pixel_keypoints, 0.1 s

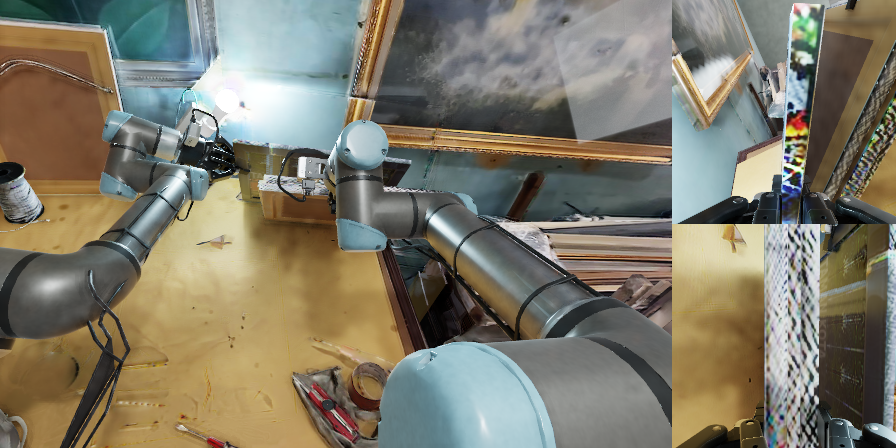R -6 -76 882, -15 14 98, 6 -99 15, 42. L -240 -147 1030, 83 23 51, -2 92 -39, 15. Camera 840, 15 -70 -69

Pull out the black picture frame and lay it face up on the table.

R506430500498457503498443497 L363393497409420500409410494
